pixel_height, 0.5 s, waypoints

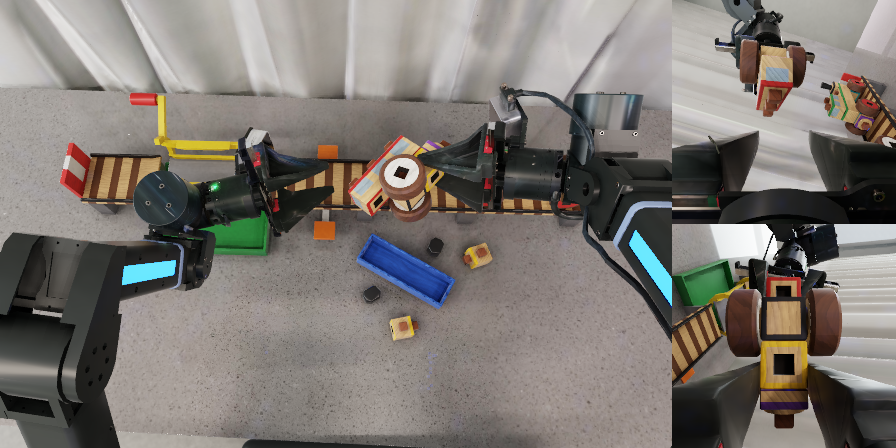R 104 529 255, -94 28 22, -25 -96 12, 31. L -23 569 258, 98 -8 19, 13 96 -26, 46. Camera 845, -1 94 33, 100 1 0

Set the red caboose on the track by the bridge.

R424162304480510505469 L342168284485499495501
